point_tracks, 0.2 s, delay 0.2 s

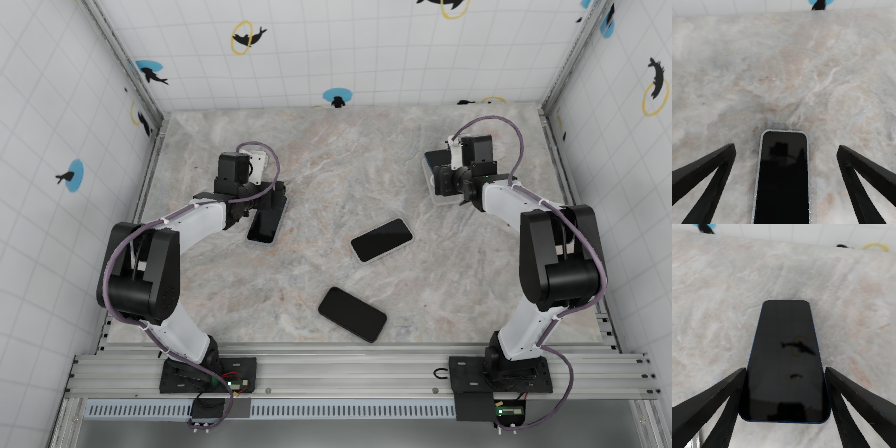R 279 -120 1040, -6 -23 97, 99 -16 3, 71. L -175 -88 1052, 23 -23 94, 97 12 -21, 92. Camera 951, -5 -49 -87
0: (468.5, 181.1, 0.923)
1: (432.1, 177.7, 1.039)
2: (468.9, 171.9, 1.041)
10: (243.9, 196.8, 0.939)
11: (286.7, 190.9, 1.040)
12: (244.2, 186.0, 1.064)

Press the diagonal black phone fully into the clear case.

0: (467.7, 184.2, 0.938)
1: (432.7, 182.2, 1.054)
2: (467.5, 176.7, 1.057)
10: (243.9, 196.8, 0.939)
11: (286.9, 190.9, 1.040)
12: (244.0, 186.1, 1.064)
